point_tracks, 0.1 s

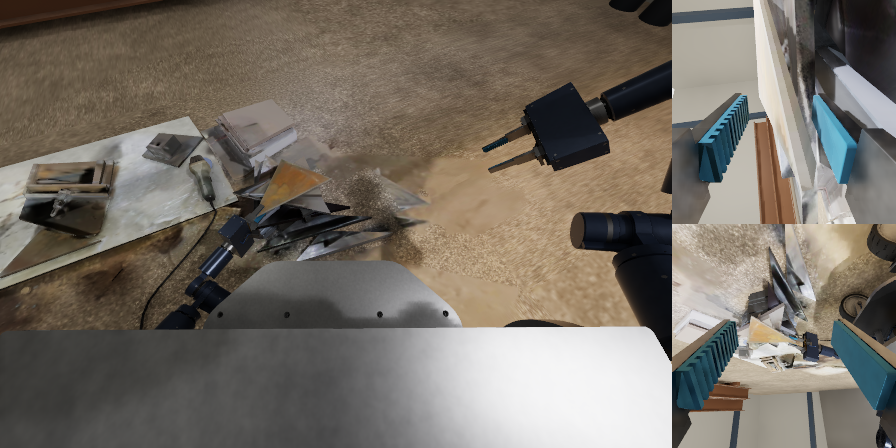R 375 -159 521, -64 29 71, -8 90 -44, 58. L -268 -45 780, 45 -74 50, -15 49 86, 39. Base. Camera 890, 1 -44 -90
0: (561.3, 127.6, 0.436)
1: (488.6, 145.8, 0.538)
2: (496.3, 170.7, 0.504)
10: (238.7, 237.2, 0.720)
11: (262.5, 215.7, 0.806)
12: (260.0, 206.8, 0.755)
base: (0.000, 0.000, 0.000)

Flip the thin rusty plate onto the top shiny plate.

0: (561.5, 127.5, 0.435)
1: (488.8, 145.9, 0.537)
2: (496.3, 170.4, 0.504)
10: (237.2, 238.6, 0.716)
11: (261.1, 216.6, 0.800)
12: (258.6, 208.0, 0.750)
